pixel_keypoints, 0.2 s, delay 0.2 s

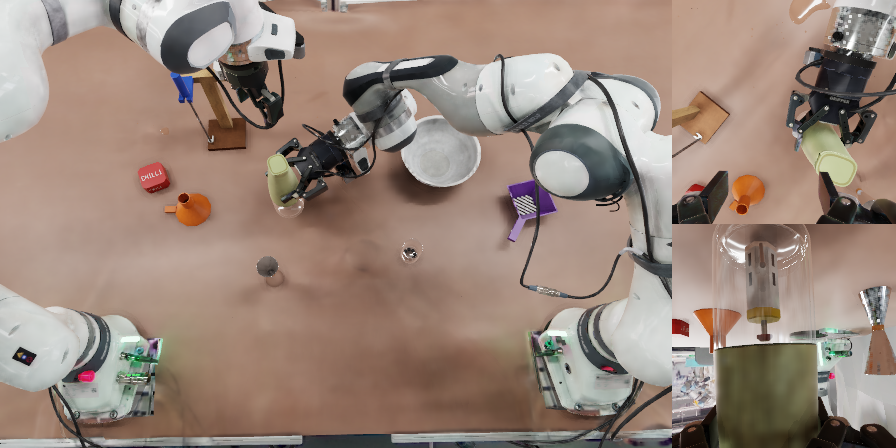R -134 -83 1005, -83 55 5, 52 81 -28, 68. L -152 -217 858, 0 34 94, 70 67 -24, 73. Camera 1055, -1 -33 -94

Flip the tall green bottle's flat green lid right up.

R485401500436433494446458506 L419316484441399485420347489
